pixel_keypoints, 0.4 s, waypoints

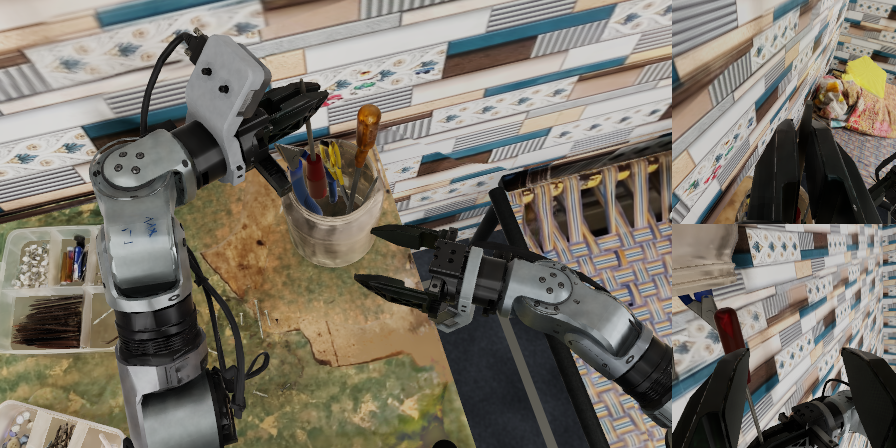R 38 32 656, -94 -21 27, -33 79 -53, 51. L -19 -110 548, 76 -48 44, 63 70 -34, 5. Camera 828, 0 -37 -93

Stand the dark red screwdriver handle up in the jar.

R654589503546507497526586500 L356403495485325496470303494
